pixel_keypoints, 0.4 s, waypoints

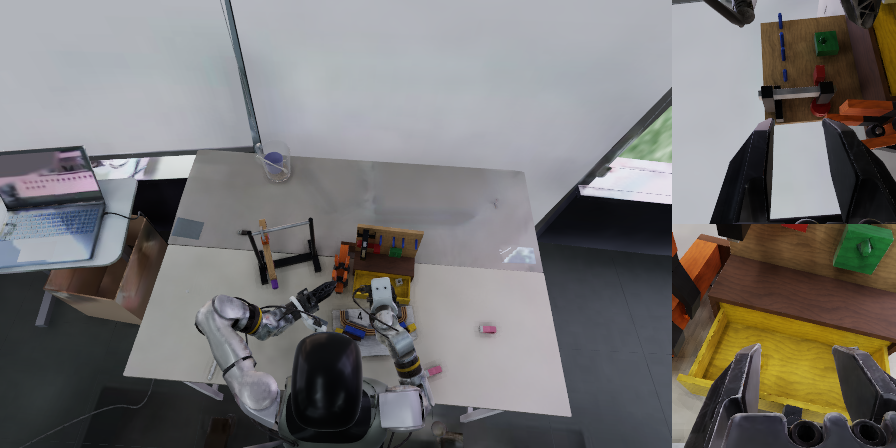R 124 176 1119, 2 -47 88, 99 -12 -8, 40. L -9 164 1046, 82 -48 31, -6 46 88, 26. Camera 1136, 0 -51 -86

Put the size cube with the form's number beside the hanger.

R553619505536588508552578508 L458631500496598504497588497
